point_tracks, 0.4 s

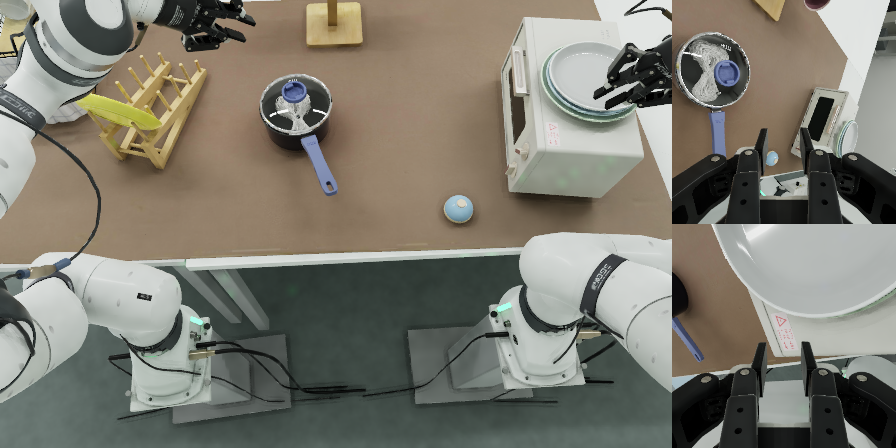R 491 -229 854, -46 28 84, 80 54 26, 29. L -162 -342 820, 66 -3 75, 60 -59 -54, 32. Camera 988, -2 -41 -91
0: (677.1, 60.1, 0.752)
1: (597.5, 89.5, 0.847)
2: (615.0, 106.0, 0.860)
10: (181.3, 6.3, 0.730)
11: (250.8, 15.9, 0.806)
12: (236.3, 40.2, 0.834)

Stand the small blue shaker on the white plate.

0: (568.2, 60.7, 0.766)
1: (505.7, 116.4, 0.849)
2: (562.4, 127.0, 0.856)
10: (181.2, 6.1, 0.730)
11: (250.8, 15.9, 0.806)
12: (236.3, 40.0, 0.834)
